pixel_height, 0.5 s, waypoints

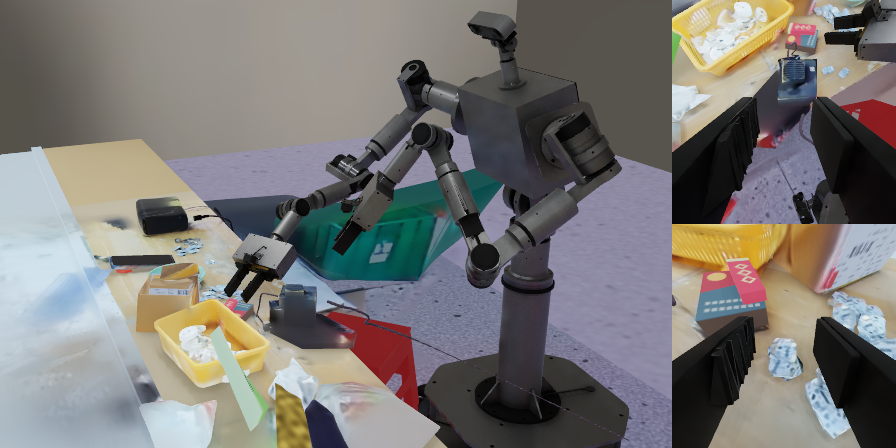R -239 805 1720, -50 50 -71, -82 0 57, 44. L 12 614 1564, -56 82 5, 9 0 100, 38. Camera 831, 0 34 94, 100 0 0

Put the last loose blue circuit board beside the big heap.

R256277073499527500499 L341242218500500500499
